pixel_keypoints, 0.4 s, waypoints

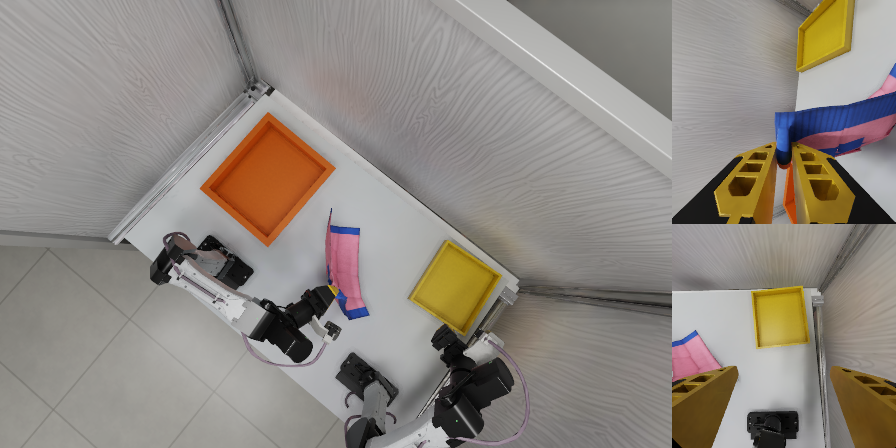R 320 298 911, 33 -29 90, 77 64 -7, 94. L -6 181 954, 77 -40 49, -24 54 81, 11. Camera 1254, 0 -10 -100

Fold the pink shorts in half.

R627725500608654500646701499 L471658543503623540506620550
